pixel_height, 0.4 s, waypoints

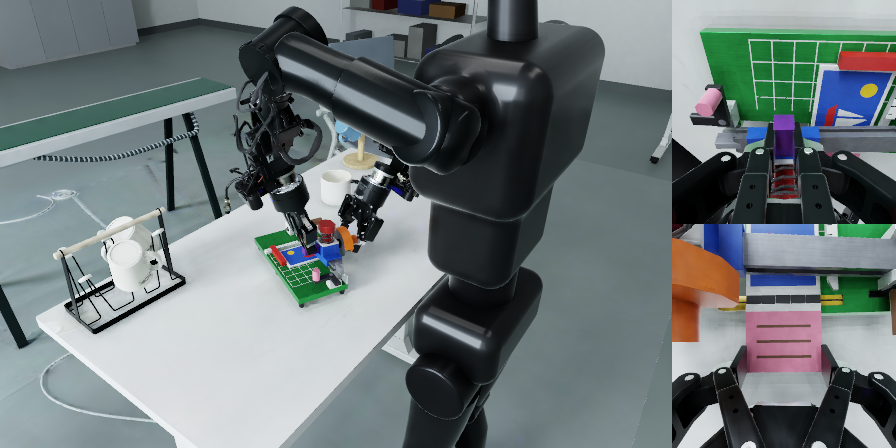R 24 673 1027, -42 88 -22, -44 1 90, 70. L -60 608 914, 26 96 6, -46 7 88, 16. Camera 704, 0 52 86, 100 0 0

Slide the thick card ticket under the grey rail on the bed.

R344241033500501501497 L309247096500500500484
